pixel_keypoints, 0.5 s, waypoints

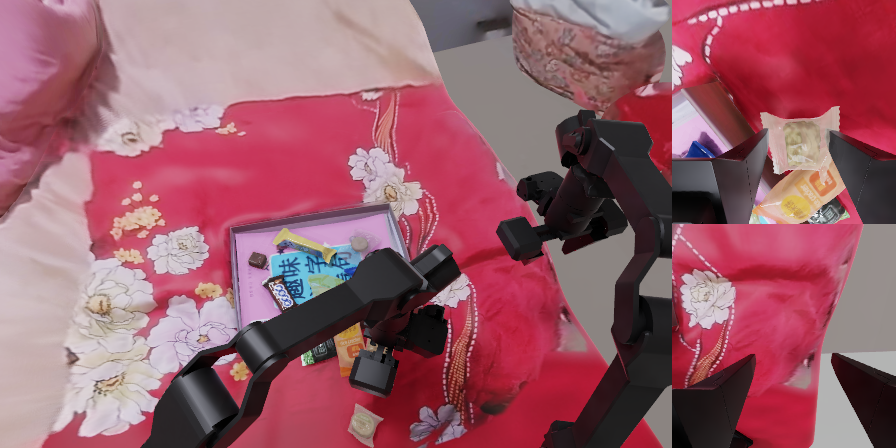R 336 48 818, 0 60 80, 96 -23 17, 69. L 77 195 822, 4 52 85, -32 82 -48, 50. Camera 803, 0 -58 -82

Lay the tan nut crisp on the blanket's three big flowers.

R736474500683555499734534500 L532610421527686432537626432
